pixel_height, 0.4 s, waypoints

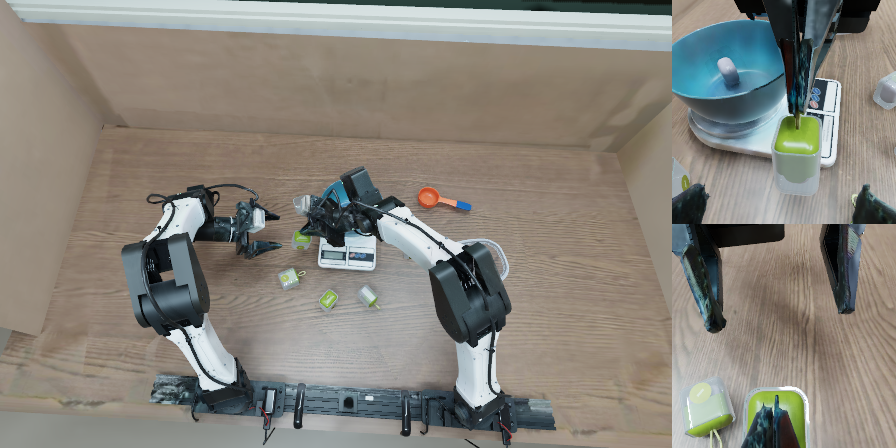R -77 782 383, -86 51 -4, -3 2 100, 3. L -148 784 383, 90 40 14, 13 7 -99, 67. Camera 928, 0 89 46, 100 0 0

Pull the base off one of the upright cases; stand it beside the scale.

R305232147500500500497 L278234135496500499501
